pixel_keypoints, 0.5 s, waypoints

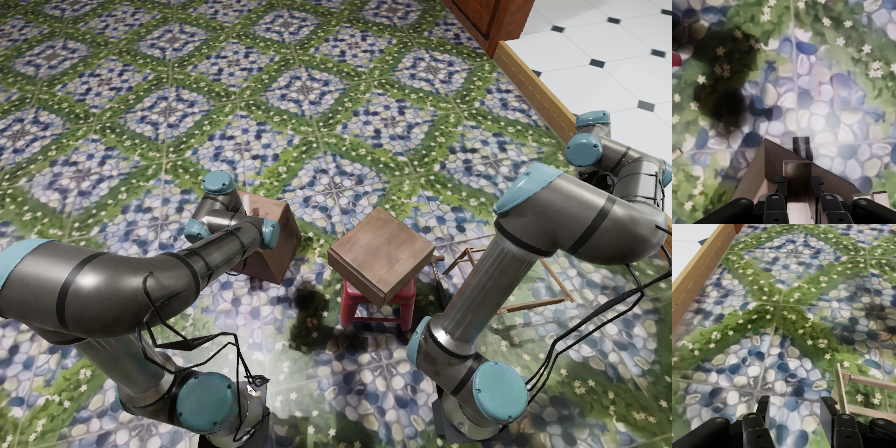R 766 -1 1042, 30 89 35, -92 36 -14, 45. L -290 71 1155, 2 57 82, -99 14 -7, 21. Camera 1312, -2 -57 -82

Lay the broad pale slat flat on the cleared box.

R758443500768494499752504500 L419486419424521429430522425
